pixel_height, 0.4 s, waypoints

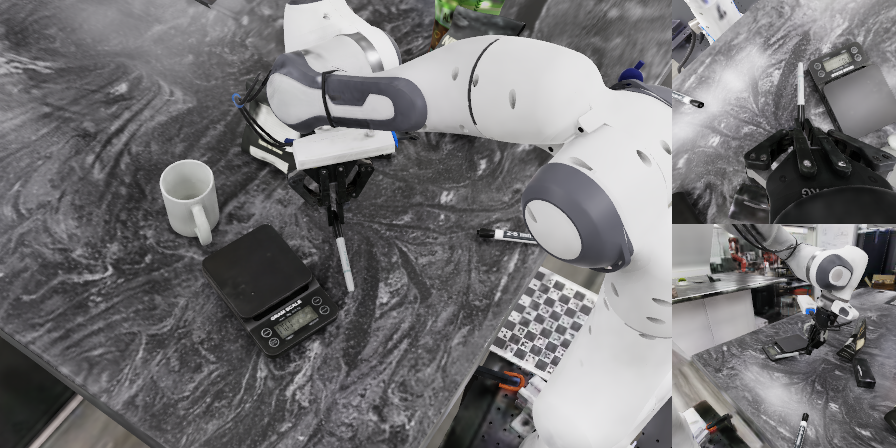R 3 1121 802, 9 93 -36, -98 1 -22, 12. Camera 1186, 0 82 57, 100 0 0

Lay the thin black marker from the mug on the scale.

R351230050490496498488
